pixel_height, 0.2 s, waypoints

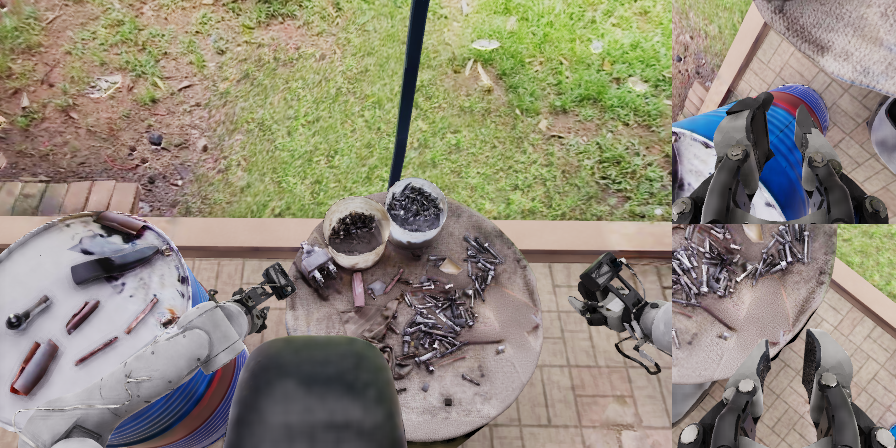R 463 944 327, -44 71 55, 78 0 63, 27. L -171 1027 339, 19 84 51, 57 33 -75, 16. Camera 1136, -1 89 46, 100 1 0

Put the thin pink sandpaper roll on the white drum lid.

R577296192500500500501 L293298118495496498499
